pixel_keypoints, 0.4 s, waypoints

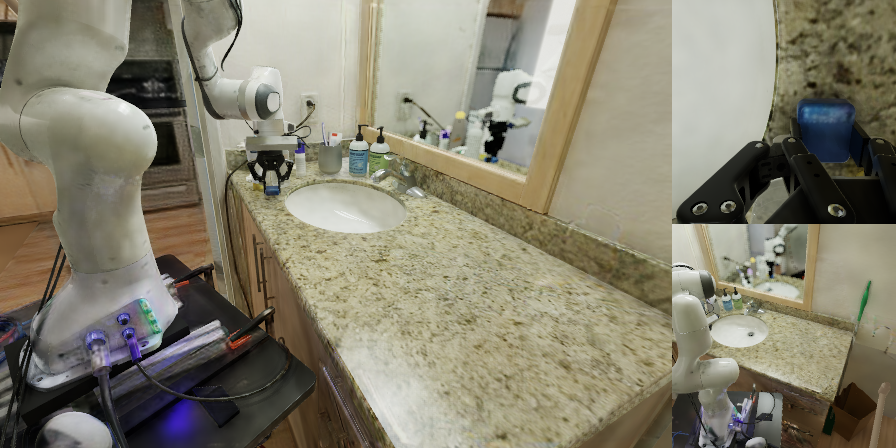R -200 -108 1034, -3 90 43, -99 4 -15, 40. Camera 382, 1 -90 -45

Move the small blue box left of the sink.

R434393501440449499433449505
